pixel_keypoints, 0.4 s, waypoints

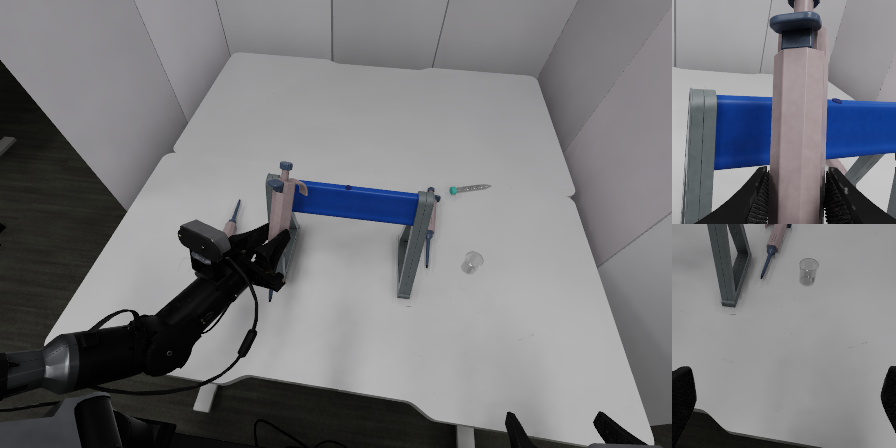R 264 239 397, 0 -35 94, 100 -1 -1, 101. L -97 17 532, 55 -59 59, 83 31 -47, 28. Camera 710, 0 -58 -82

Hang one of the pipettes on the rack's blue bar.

R808915500 L401605541451520548441516521
